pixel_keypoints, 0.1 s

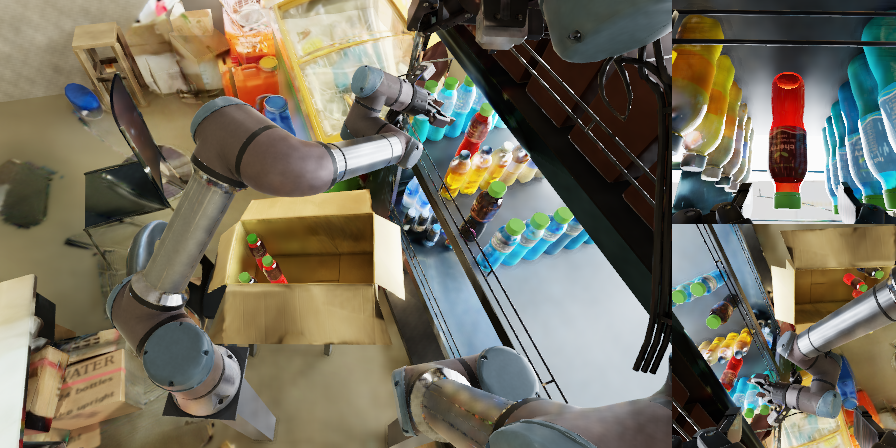R 168 -249 515, 3 8 100, -100 -7 4, 87. L 318 -322 1073, 82 8 56, -28 -81 52, 70. Camera 932, 3 -57 -82

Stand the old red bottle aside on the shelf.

R652143500 L584318503606321500619348505
